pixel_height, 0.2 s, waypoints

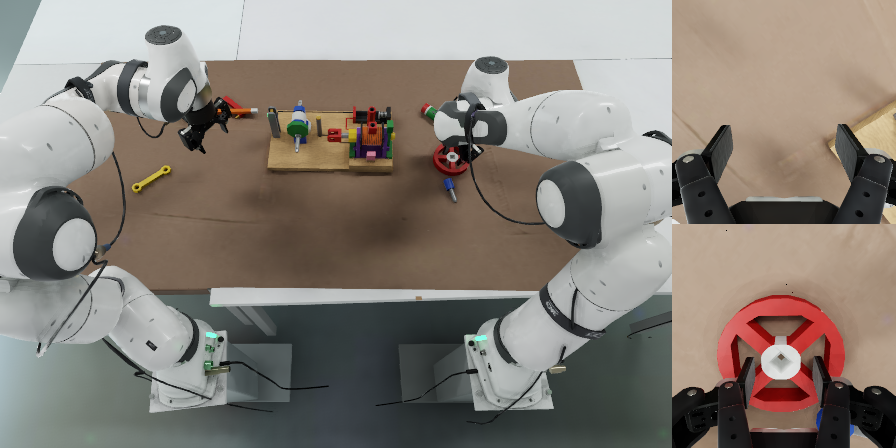R 319 1019 684, -1 100 0, 67 1 -75, 52. L -344 905 665, 0 100 1, 64 0 77, 80. Camera 1049, -2 91 42, 100 2 0

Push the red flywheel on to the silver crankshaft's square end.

R453157018500500499500 L214141144500500500499
